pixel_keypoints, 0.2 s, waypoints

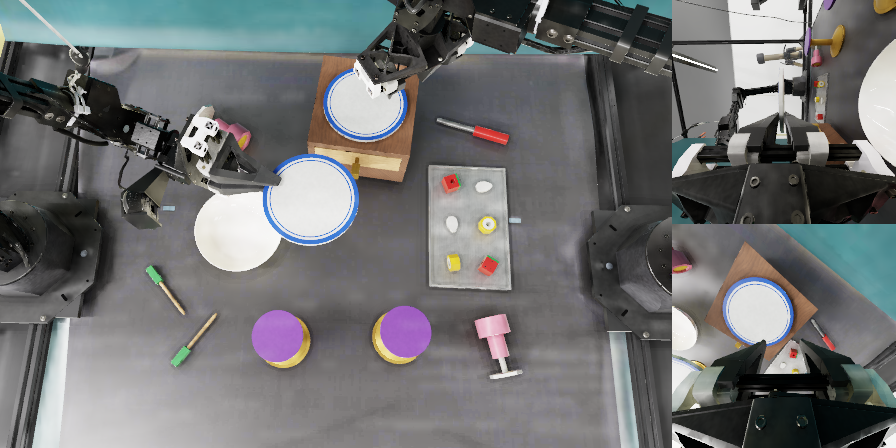R 95 -194 709, -5 24 97, 86 -49 16, 49. L -84 -54 673, 92 37 -12, 0 30 95, 6. Camera 787, -1 -29 -96

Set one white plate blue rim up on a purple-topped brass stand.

R564210506527306503560266508 L338460465423514461421507468
